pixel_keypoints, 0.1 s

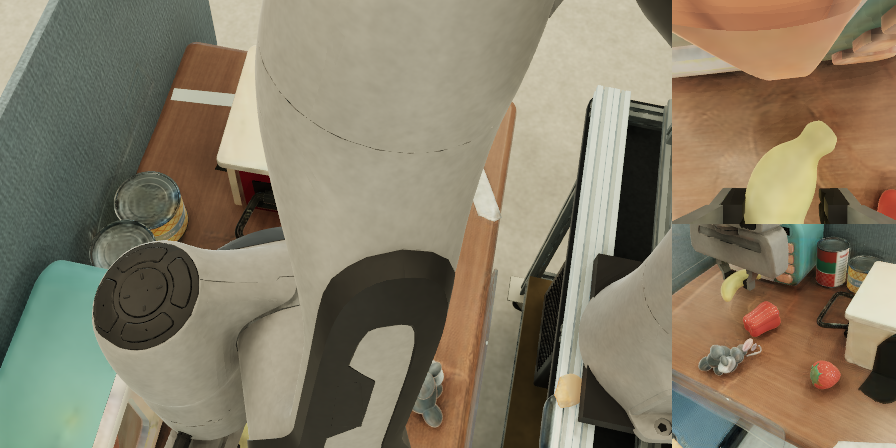R -87 178 746, 10 48 87, 30 -85 43, 37. Camera 796, 0 -45 -89

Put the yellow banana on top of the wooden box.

R415580446415716451445639451
